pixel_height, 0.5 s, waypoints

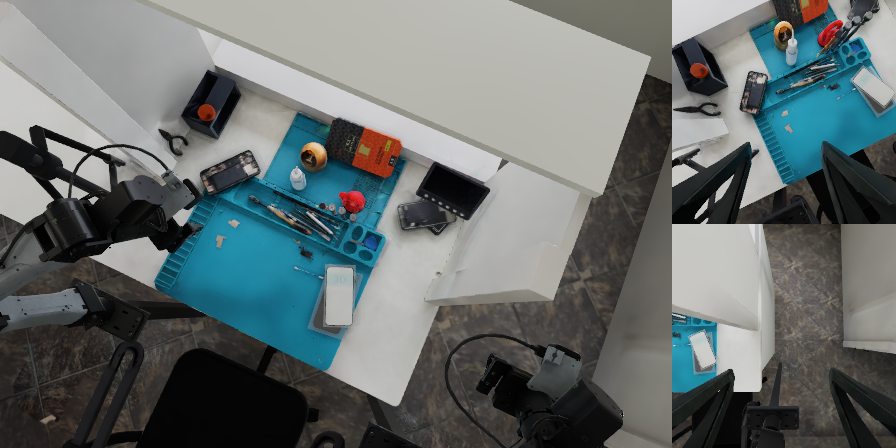R 320 780 -105, 18 89 42, 91 1 -42, 98. L -294 841 188, 37 88 31, 64 0 -77, 74. Camera 1098, 0 98 20, 100 0 0

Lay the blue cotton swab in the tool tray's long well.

L232236201499547505486
